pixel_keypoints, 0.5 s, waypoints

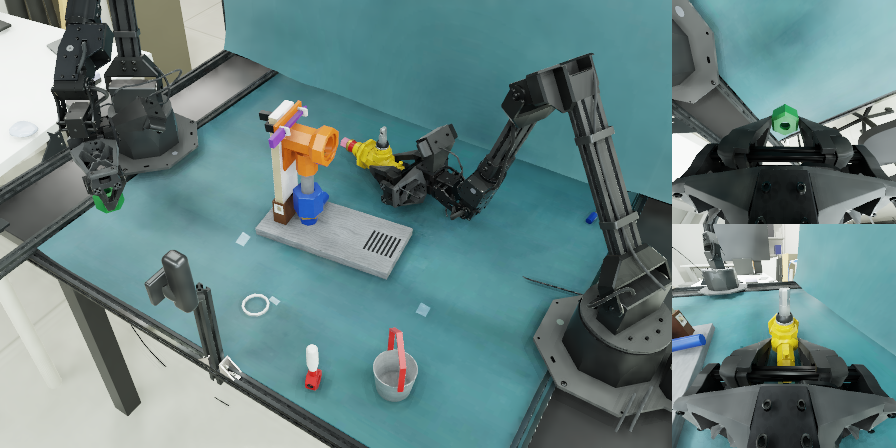R 94 -119 1241, -69 -41 59, 72 -47 51, 40. L -385 -51 1078, 0 73 68, 45 61 -66, 41. Camera 796, 0 -73 -69

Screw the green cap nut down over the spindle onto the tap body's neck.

R596445499544414508551407491 L318257500344359509319347489
